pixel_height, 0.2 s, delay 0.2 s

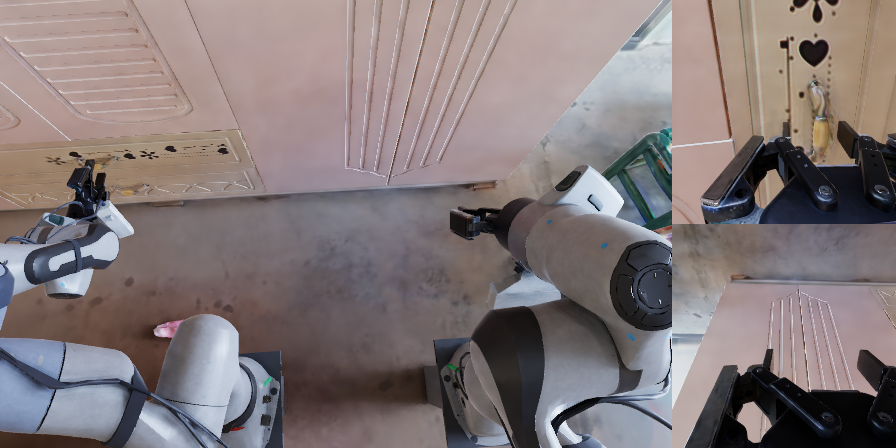R 234 639 232, -4 86 50, -100 0 -8, 88. L -629 1020 486, -6 18 98, 1 98 -18, 55. Camera 1445, -1 95 31, 100 1 0

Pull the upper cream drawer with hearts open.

L096167414501498500499
